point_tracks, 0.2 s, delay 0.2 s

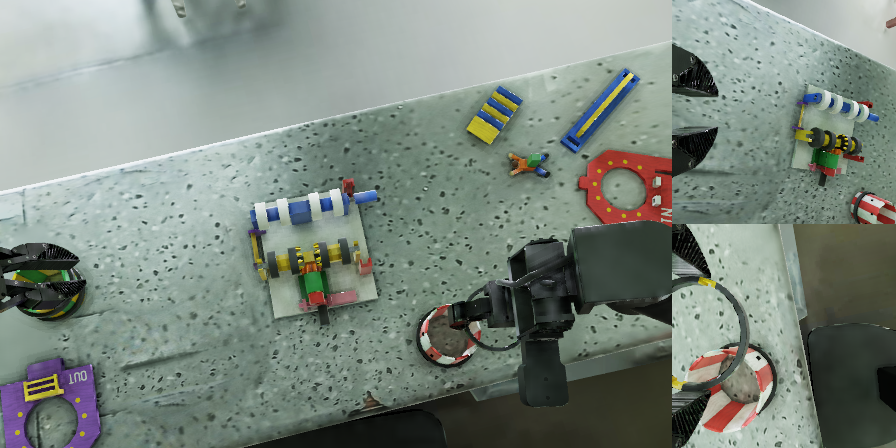R 232 141 917, 0 31 95, -100 4 -2, 95. L -352 67 827, 52 4 85, 41 86 -29, 26. Camera 1018, 0 -31 -95
0: (517.0, 305.4, 0.802)
1: (533.3, 318.5, 0.918)
2: (455.2, 322.0, 0.916)
10: (-22.3, 278.3, 0.725)
11: (74.6, 290.6, 0.820)
12: (64.5, 259.4, 0.834)

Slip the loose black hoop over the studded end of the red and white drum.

0: (491.4, 313.8, 0.808)
1: (496.0, 322.6, 0.925)
2: (448.0, 332.9, 0.920)
10: (-22.2, 278.3, 0.725)
11: (74.7, 290.9, 0.820)
12: (64.5, 259.2, 0.834)
